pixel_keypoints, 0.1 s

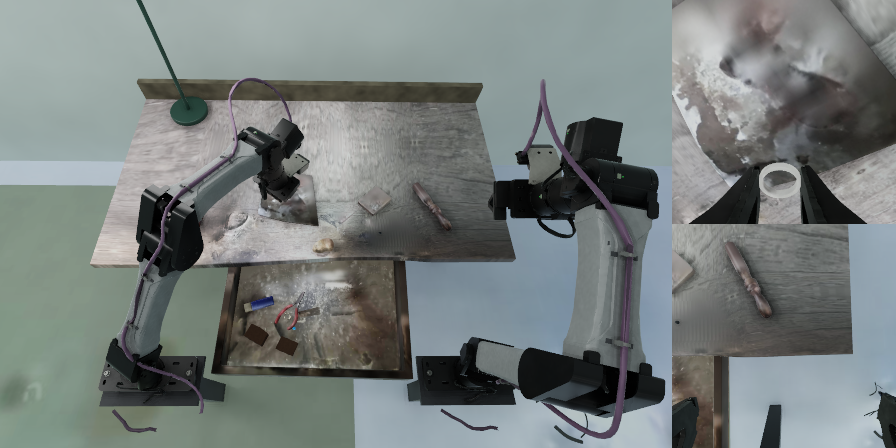R 347 -39 684, 0 3 100, 100 0 0, 90. L -144 -80 950, 3 31 95, 81 55 -20, 20. Camera 877, 2 -47 -88

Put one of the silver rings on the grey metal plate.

R718460500 L436425531449458528440450526
